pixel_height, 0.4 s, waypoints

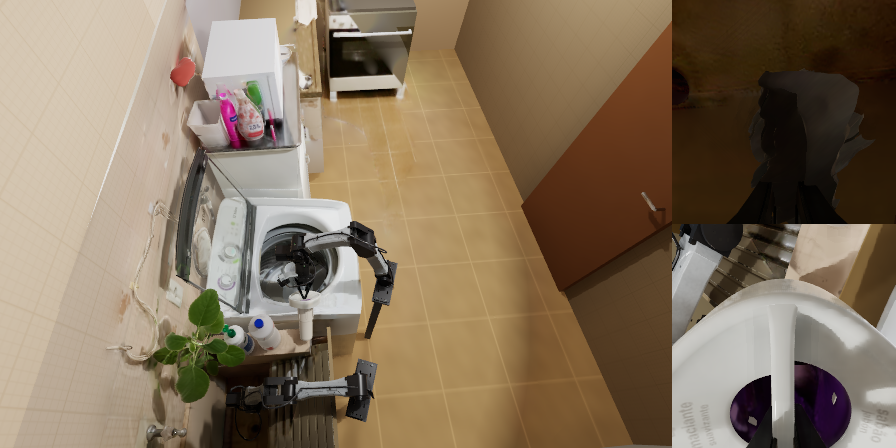R -130 1308 468, 3 64 -77, -37 72 59, 7. L -376 1811 124, -5 100 0, -2 0 100, 13. Camera 1939, 0 85 52, 100 0 0

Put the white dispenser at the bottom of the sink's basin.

R304301643486500499493 L259401109500499498487
